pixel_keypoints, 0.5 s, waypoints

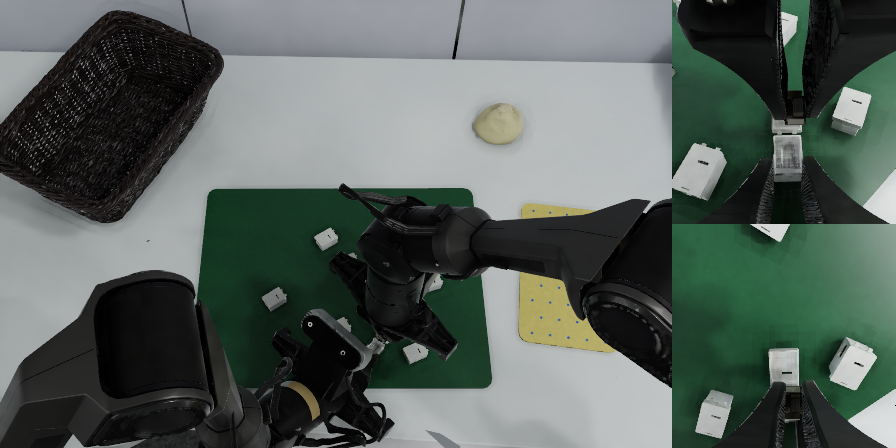R 62 122 879, 2 49 87, 75 57 -34, 10. L 34 158 889, 55 -23 81, 74 59 -33, 15. Camera 866, -1 -50 -86

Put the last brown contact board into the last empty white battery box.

R555601506541653505557674507 L471763499538711501519686499
